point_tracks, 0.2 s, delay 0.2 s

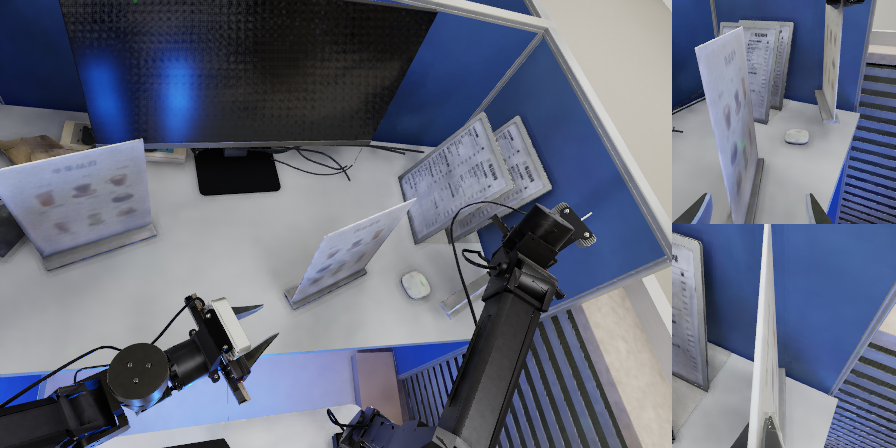R 357 51 754, 57 -4 82, 54 78 -33, 3. L -111 150 628, 78 -34 52, 54 79 -29, 45. Camera 878, 30 -49 -82
0: (519.8, 259.6, 0.656)
1: (529.1, 247.0, 0.758)
2: (537.9, 257.2, 0.750)
10: (185.1, 365.2, 0.565)
11: (273.2, 342.7, 0.618)
12: (252.1, 305.5, 0.637)

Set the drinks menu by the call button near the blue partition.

0: (531.6, 269.0, 0.655)
1: (530.6, 249.1, 0.762)
2: (539.2, 257.0, 0.758)
10: (202.1, 337.2, 0.583)
11: (286.5, 318.7, 0.636)
12: (265.7, 282.7, 0.655)
